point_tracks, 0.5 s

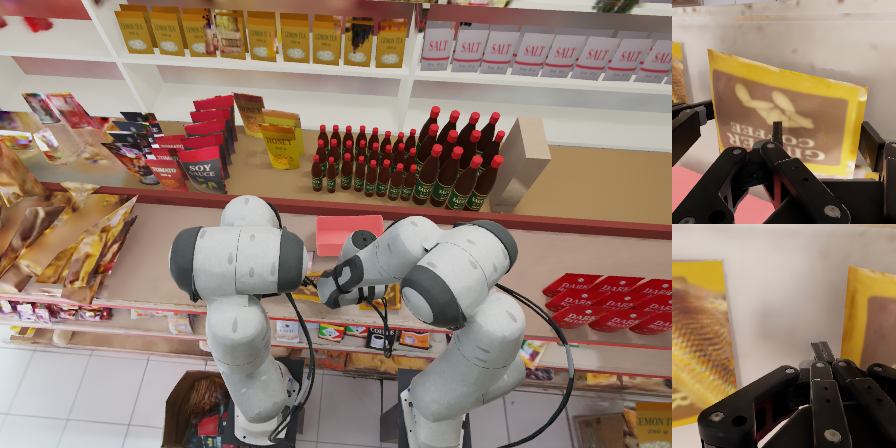R 13 204 1301, -18 48 86, -98 -14 -12, 1. L -125 197 1288, 54 45 71, -84 22 50, 60. Camera 1250, 1 -50 -87
0: (347.4, 272.6, 1.198)
1: (343.1, 286.8, 1.302)
2: (336.9, 286.1, 1.299)
10: (273.2, 271.1, 1.203)
11: (287.6, 286.5, 1.308)
12: (307.3, 283.1, 1.268)

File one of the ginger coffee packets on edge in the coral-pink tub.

0: (344.0, 272.8, 1.201)
1: (339.9, 286.9, 1.305)
2: (333.7, 286.2, 1.303)
10: (271.2, 270.2, 1.199)
11: (290.2, 285.6, 1.300)
12: (308.0, 281.0, 1.253)
